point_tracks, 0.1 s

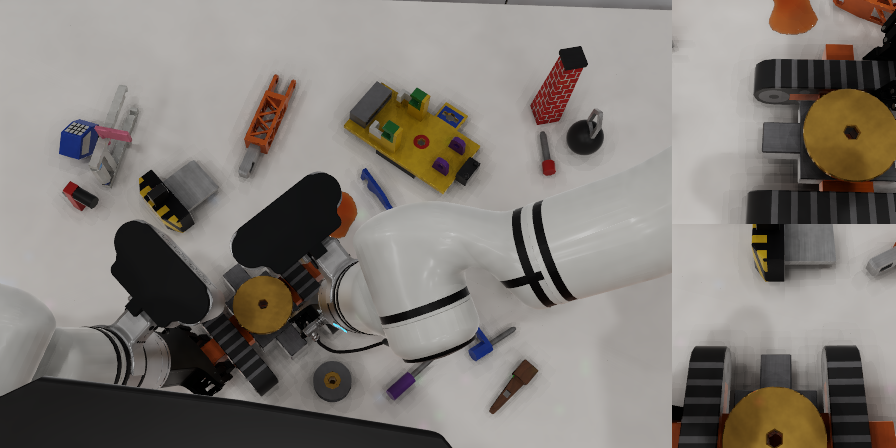R -18 80 752, -22 11 97, 75 -62 24, 26. L -129 136 734, 25 15 96, 68 68 -28, 31. Camera 756, 0 -38 -93
0: (345.4, 298.7, 0.636)
1: (302.7, 314.3, 0.747)
2: (335.6, 286.1, 0.758)
10: (152.6, 361.0, 0.619)
11: (225.8, 375.1, 0.727)
12: (194.5, 339.0, 0.741)

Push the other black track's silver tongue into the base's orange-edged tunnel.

0: (347.6, 295.2, 0.630)
1: (300.4, 315.7, 0.739)
2: (342.8, 279.3, 0.753)
10: (142.6, 361.3, 0.599)
11: (224.6, 376.9, 0.705)
12: (187.8, 336.6, 0.722)
